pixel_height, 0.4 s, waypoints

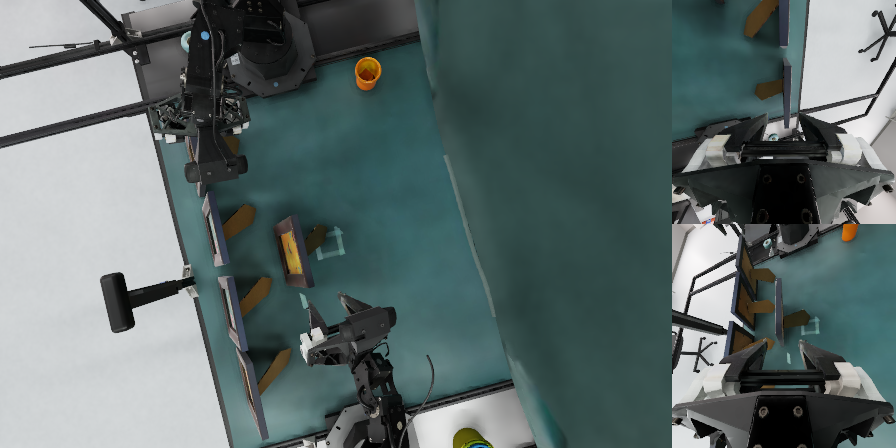R -16 727 -113, -42 66 63, 90 36 22, 53. L -246 711 196, -35 93 -8, -91 -36 -23, 51. Camera 940, 0 100 4, 100 0 0

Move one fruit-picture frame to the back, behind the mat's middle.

R306279166501500499499 L200133229500500500501
